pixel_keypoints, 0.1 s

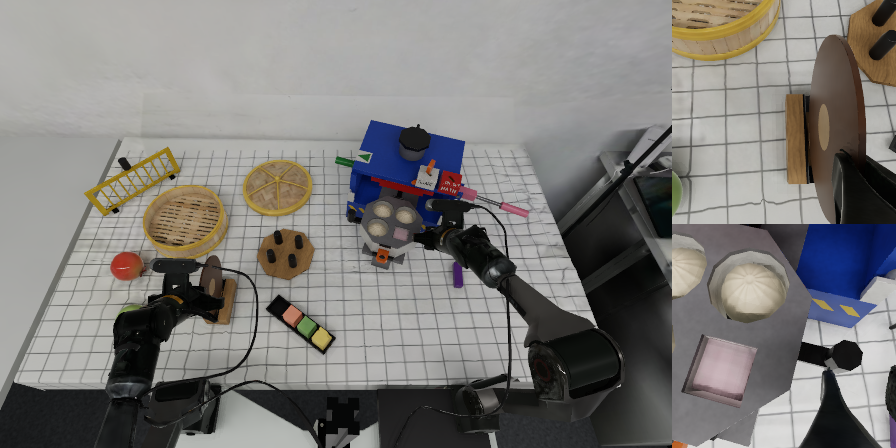R 248 32 893, 1 -3 100, 100 5 0, 31. L -294 149 781, 1 -4 100, 100 4 0, 4. Camera 910, 2 -55 -84

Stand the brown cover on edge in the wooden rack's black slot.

R615524500588518500612520500 L346630534373608529365607528
